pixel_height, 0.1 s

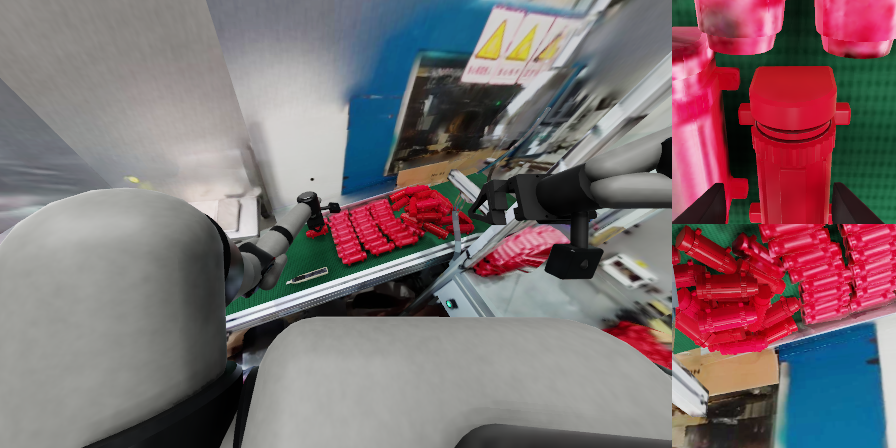R 297 231 256, -4 83 55, -100 -2 -3, 89. L -81 590 561, 10 98 16, 28 13 -95, 38. Base. Camera 661, 0 71 70, 100 0 0

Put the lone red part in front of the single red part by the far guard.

R498213429 L317224099500499500529 B500500500
